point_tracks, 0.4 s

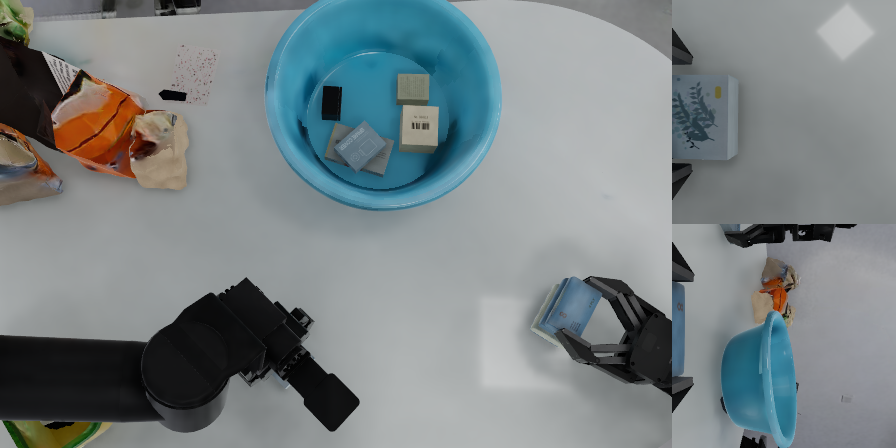R 307 107 771, -84 -52 16, 54 -80 25, 71. L -78 171 821, 0 30 95, -70 69 -21, 72. Camera 848, 0 -30 -95
0: (663.6, 359.6, 0.751)
1: (560.3, 337.8, 0.759)
2: (592.0, 278.1, 0.782)
10: (269.0, 339.0, 0.706)
11: (254.0, 374.3, 0.811)
12: (302.4, 324.9, 0.831)

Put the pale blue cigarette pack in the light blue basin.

0: (669.0, 361.0, 0.745)
1: (562.2, 343.9, 0.751)
2: (599.1, 274.1, 0.778)
10: (269.2, 339.7, 0.707)
11: (257.6, 371.2, 0.813)
12: (299.1, 329.5, 0.829)
